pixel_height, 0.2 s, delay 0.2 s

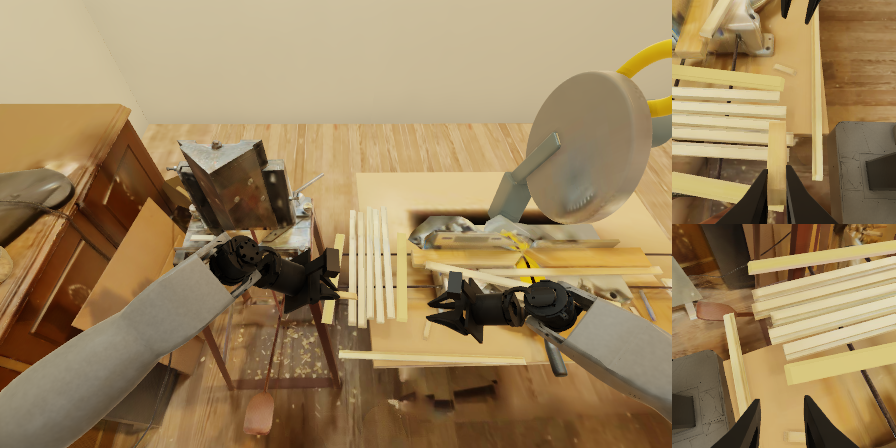R 206 656 251, -72 66 21, 30 2 95, 27. L 0 605 267, 74 68 3, 3 0 -100, 11. Base. Head 0 56. Camera 823, 1 81 58, 100 -1 0

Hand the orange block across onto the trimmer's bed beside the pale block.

R436315151496532496502 L284283224500500500489
